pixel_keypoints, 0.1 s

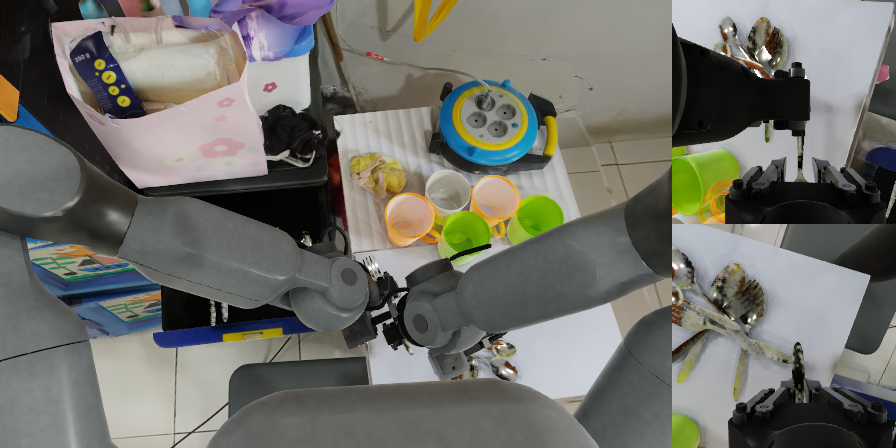R 113 184 908, -4 27 96, -91 38 -15, 13. L 89 130 915, 37 18 91, -85 45 26, 31. Camera 976, 0 -36 -93

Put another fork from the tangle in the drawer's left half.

R578651500571655499560663501 L530605505537622505566601504
